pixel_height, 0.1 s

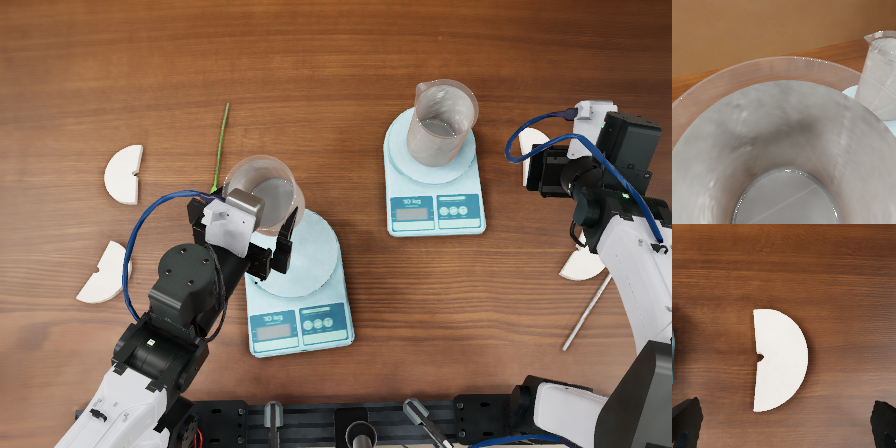R 345 771 348, 8 75 65, 100 -6 -5, 82. L -90 706 252, 40 28 87, 91 0 -42, 89. Camera 889, 1 95 30, 100 -1 0

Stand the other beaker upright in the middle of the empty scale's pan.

R565153098480500504499 L267228164499506500459
